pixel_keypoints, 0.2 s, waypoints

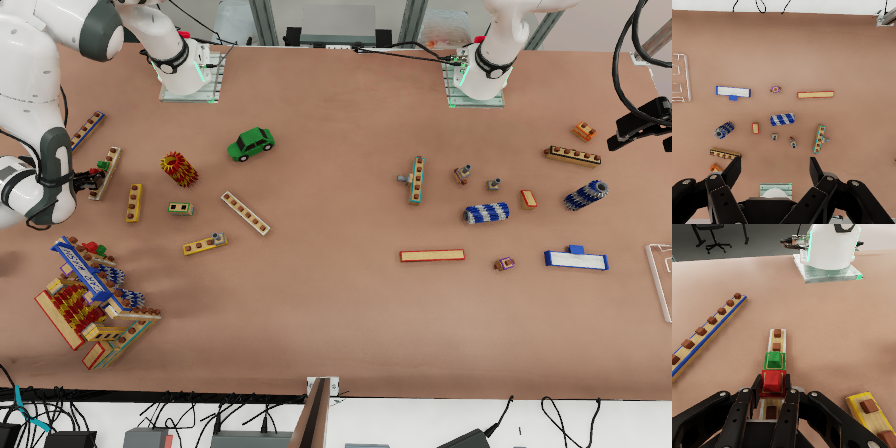R -756 -156 994, 10 -44 89, 99 15 -4, 32. L 476 -123 499, -2 25 97, -100 -2 -2, 88. Camera 935, 0 -32 -95

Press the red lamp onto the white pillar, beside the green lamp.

R229444502259426501265426502 L876313500766383500830386500
